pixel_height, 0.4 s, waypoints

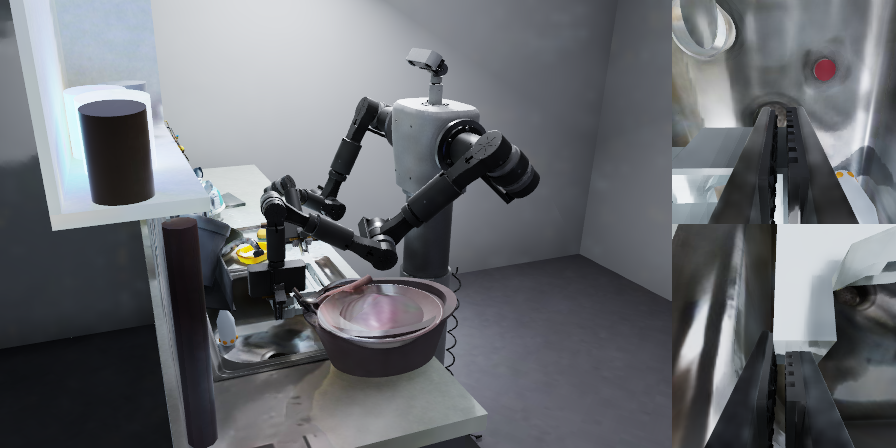R -95 742 1723, 23 67 -71, -95 0 -31, 4. L -152 754 1379, -1 100 0, -96 -1 -29, 4. Camera 948, 0 34 94, 100 0 0

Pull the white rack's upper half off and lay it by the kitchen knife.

R306257208500500500496 L278314194500500500496
